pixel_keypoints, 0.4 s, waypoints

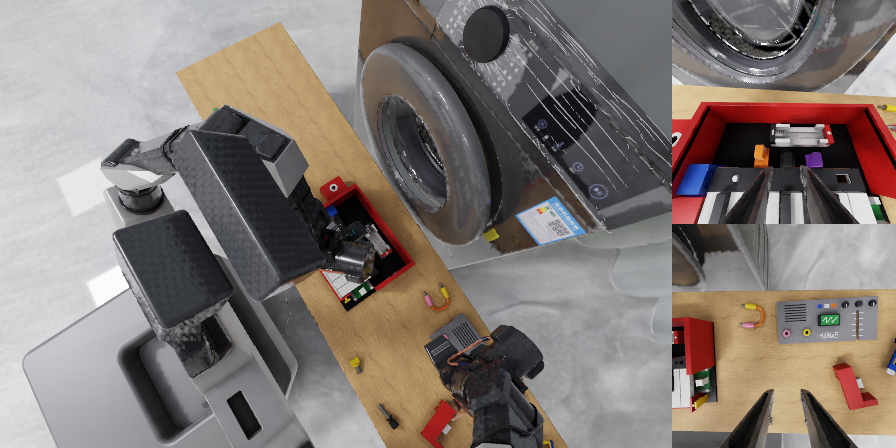R 199 270 630, 1 22 97, 52 83 -19, 21. L 42 41 765, 43 -8 90, 57 80 -20, 20. Camera 1167, 0 -23 -97

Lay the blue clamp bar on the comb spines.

R625730500595692500610725498 L495539484523540485512516487
